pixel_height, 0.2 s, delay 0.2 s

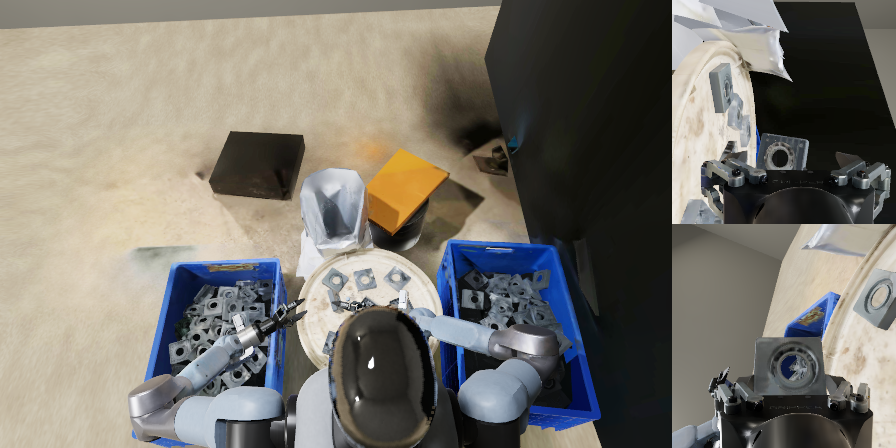R -32 1272 534, -93 20 30, 28 93 24, 81. L -136 1257 528, 85 1 53, 1 -100 0, 103. Camera 1399, -2 82 57, 100 3 0

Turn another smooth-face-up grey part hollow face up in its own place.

R338305135477522533459 L327301139500501499501
